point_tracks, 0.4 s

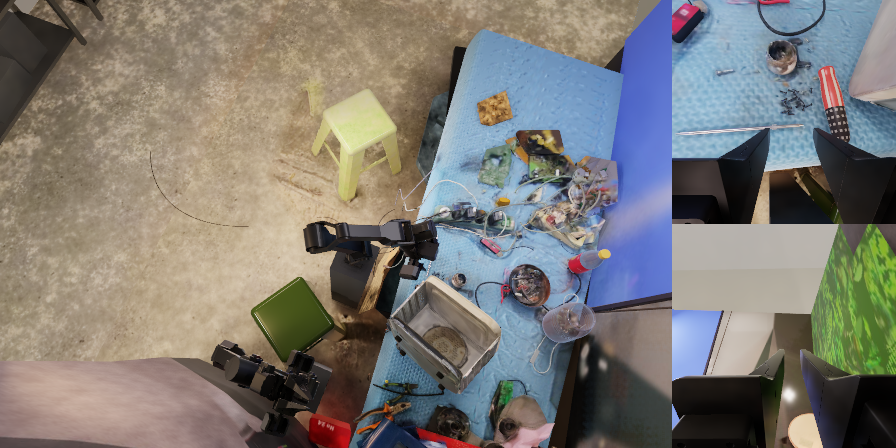R -63 389 987, 64 4 -77, -37 89 -27, 15. L 304 135 1547, 54 54 65, -39 84 -38, 40. Camera 1578, 0 -29 -96
0: (277.0, 386.2, 1.079)
1: (309.9, 395.4, 0.991)
2: (303.7, 411.3, 0.982)
10: (410.2, 245.6, 1.470)
11: (422.7, 271.4, 1.536)
12: (428.2, 256.0, 1.559)

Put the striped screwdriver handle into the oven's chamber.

0: (277.0, 386.1, 1.079)
1: (309.9, 395.3, 0.991)
2: (303.7, 411.3, 0.982)
10: (396.4, 256.7, 1.471)
11: (410.0, 284.6, 1.526)
12: (416.2, 270.0, 1.552)
